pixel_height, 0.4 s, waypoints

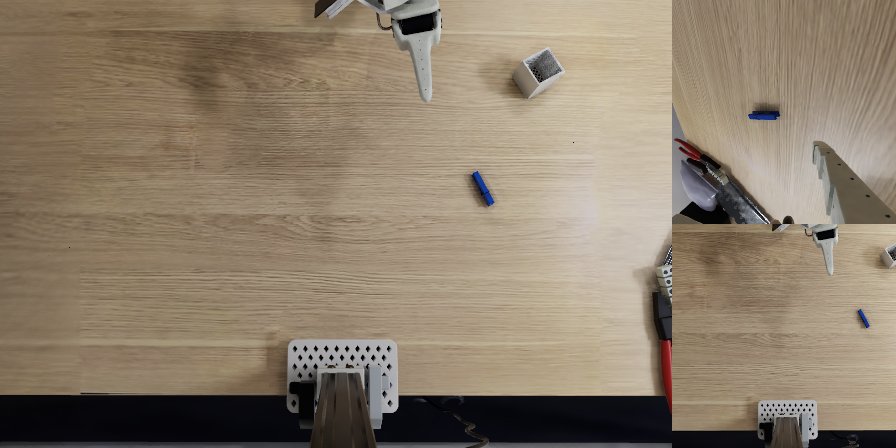R 91 542 267, 22 82 -53, 2 54 84, 89. Camera 648, -1 98 18, 100 1 0

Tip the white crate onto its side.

R473069110519481507485
